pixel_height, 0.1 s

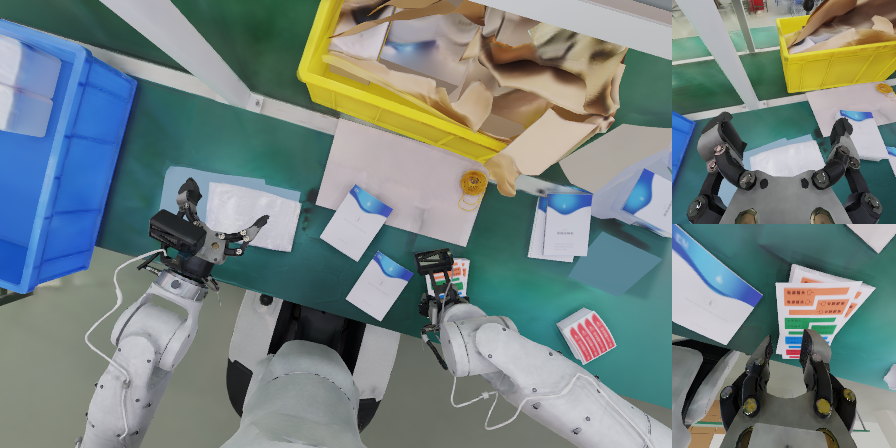R 210 733 -231, 0 100 0, 98 -1 18, 39. L -182 574 -10, 42 29 86, 90 1 -44, 120. Camera 782, -1 100 -10, 100 1 0

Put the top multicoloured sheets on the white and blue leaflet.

R436296043500500500501
